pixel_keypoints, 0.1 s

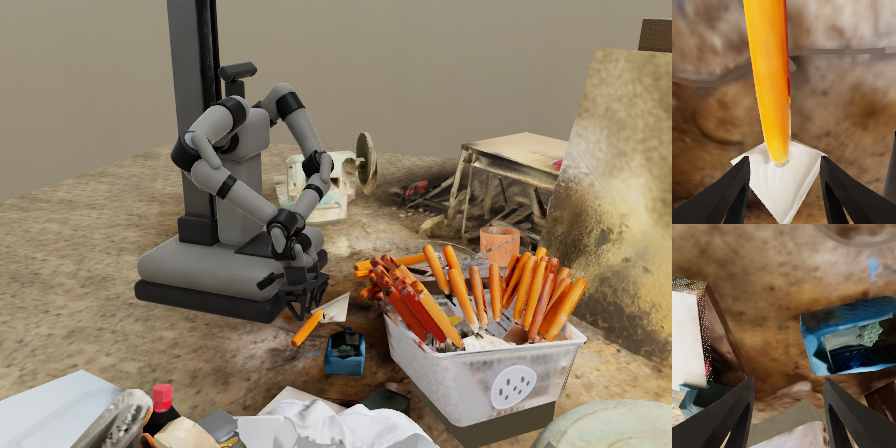R -83 229 1564, 17 94 28, 34 -33 88, 44. L -74 231 1825, 4 89 46, -86 -21 47, 44. Camera 941, 0 -94 -34

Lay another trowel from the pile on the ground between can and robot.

R459569500462642498474623502 L483544513475591512495600508
